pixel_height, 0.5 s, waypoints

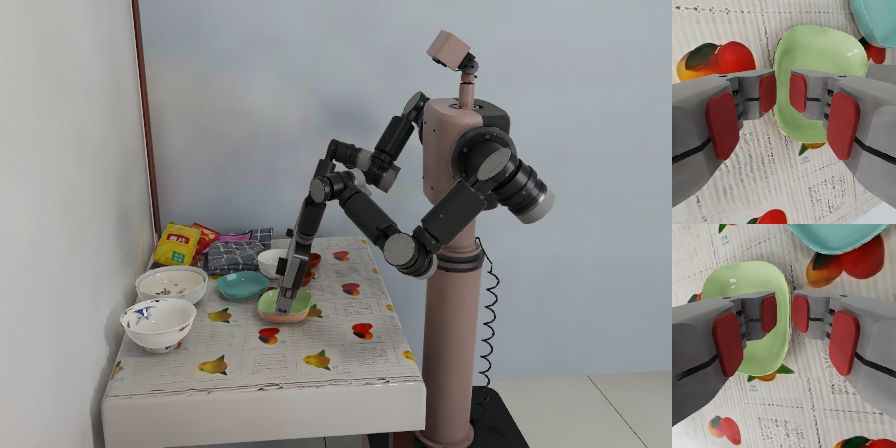R -148 814 1709, -33 89 -33, 8 37 92, 22. L -145 811 1573, -26 90 35, 10 -34 94, 20. Camera 862, 0 34 94, 100 0 0

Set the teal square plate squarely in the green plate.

R281265098496530493578 L283292121500499500542
